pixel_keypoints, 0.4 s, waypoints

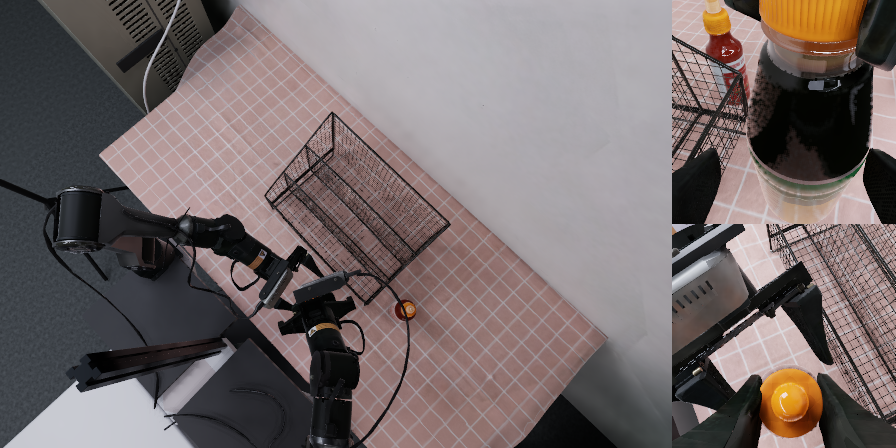R -49 141 819, -20 -34 92, 94 -32 9, 30. L -58 150 904, 74 57 36, -54 82 -20, 80. Camera 1066, 0 -23 -97

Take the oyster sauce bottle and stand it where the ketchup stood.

R481650497462602497479592495 L430558501462630501485576500
